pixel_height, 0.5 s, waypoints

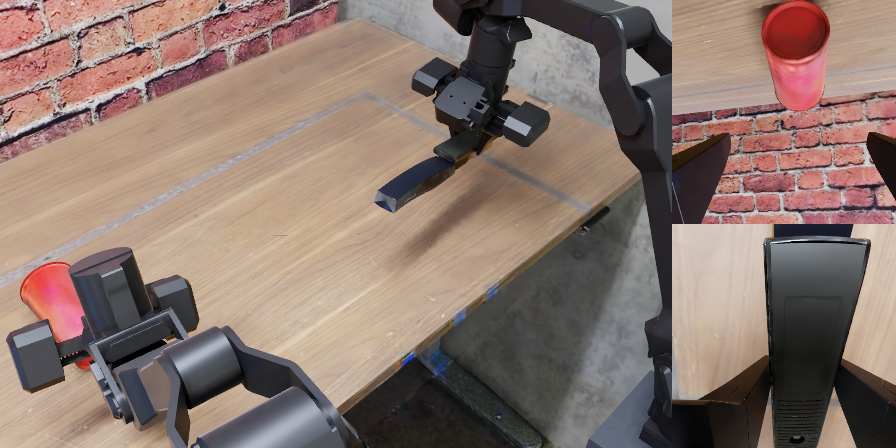R 189 591 874, -5 99 11, -76 -11 63, 33. L -273 614 567, -52 44 73, -83 -8 -55, 86. Camera 724, 0 65 76, 100 0 0

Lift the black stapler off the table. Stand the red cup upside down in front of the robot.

R470141133500500500467 L080320063446493459500
